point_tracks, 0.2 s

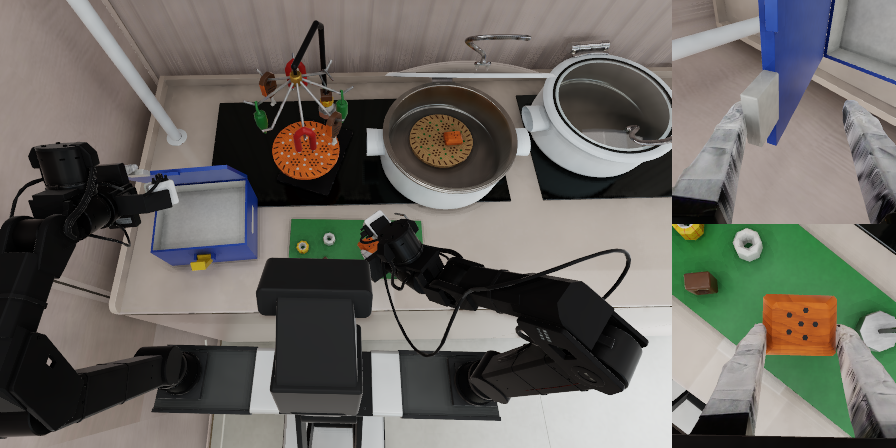R 78 47 762, -37 -22 90, 81 -55 20, 43. L -365 -72 654, -5 -36 93, 8 93 37, 57. Camera 844, -1 -37 -93
0: (402.9, 264.0, 0.654)
1: (360.8, 254.3, 0.756)
2: (384.0, 237.6, 0.768)
10: (100.5, 205.3, 0.542)
11: (143.4, 204.7, 0.668)
12: (131.6, 164.0, 0.640)

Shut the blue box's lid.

0: (416.8, 256.8, 0.628)
1: (374.6, 243.7, 0.732)
2: (394.9, 231.0, 0.741)
10: (102.5, 227.8, 0.543)
11: (145.1, 221.6, 0.668)
12: (133.5, 182.7, 0.639)
